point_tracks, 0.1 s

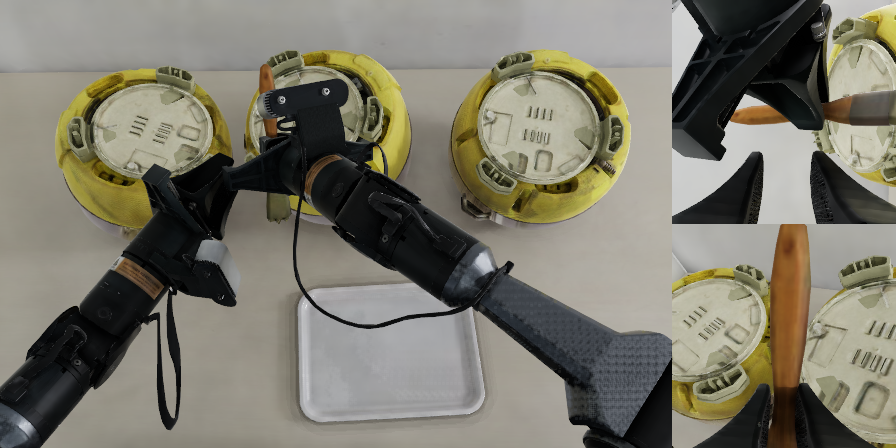R -69 -91 673, -47 -37 80, 88 -23 41, 15. L -121 -52 635, 50 -75 43, 10 55 83, 26. Camera 863, -4 -44 -90
0: (323.0, 177.0, 0.577)
1: (261.6, 147.7, 0.666)
2: (289.6, 142.3, 0.680)
10: (153.7, 262.0, 0.584)
11: (229.8, 188.4, 0.654)
12: (218.7, 162.3, 0.616)

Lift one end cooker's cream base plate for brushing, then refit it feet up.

0: (360.7, 133.4, 0.550)
1: (292.1, 82.0, 0.623)
2: (308.6, 78.9, 0.632)
10: (215.7, 245.4, 0.601)
11: (296.2, 186.3, 0.669)
12: (292.7, 160.5, 0.631)
